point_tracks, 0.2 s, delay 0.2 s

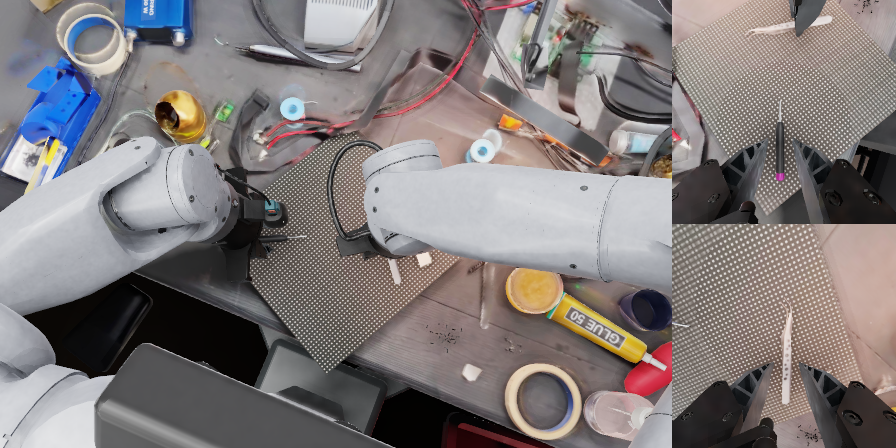R 71 30 857, 0 22 98, 96 -27 6, 30. L -97 19 857, 31 20 93, 7 97 -23, 29. Camera 874, 0 -22 -98
0: (396.0, 226.8, 0.740)
1: (370.5, 250.8, 0.856)
2: (405.6, 240.8, 0.859)
10: (221.8, 220.4, 0.745)
11: (265.1, 255.9, 0.851)
12: (263.5, 221.0, 0.863)

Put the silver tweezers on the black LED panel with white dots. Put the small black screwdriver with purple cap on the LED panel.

0: (422.6, 215.6, 0.679)
1: (378.0, 247.0, 0.794)
2: (442.1, 228.8, 0.798)
10: (195.2, 193.4, 0.688)
11: (245.9, 248.6, 0.791)
12: (243.4, 183.3, 0.810)
